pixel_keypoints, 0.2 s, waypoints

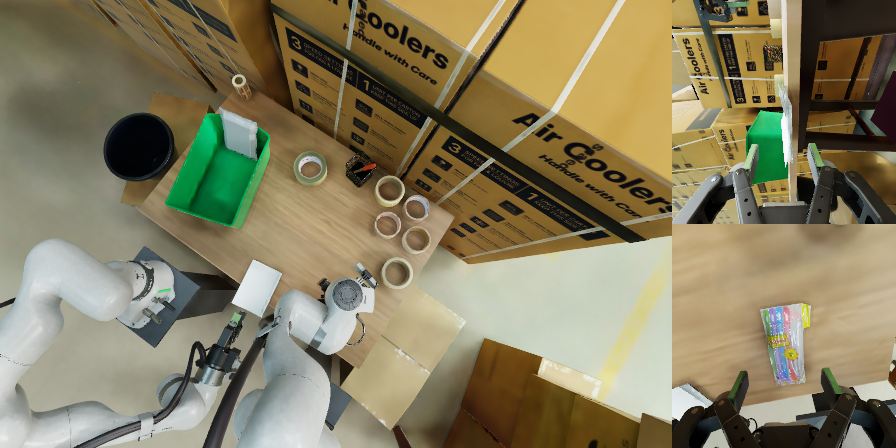R 0 240 1107, -8 25 97, 68 73 -13, 86. L -313 296 1157, 41 -90 16, -2 16 99, 60. Camera 1201, 0 -18 -98

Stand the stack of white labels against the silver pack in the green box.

R503612500488594500512636499 L389688502410636499404638508
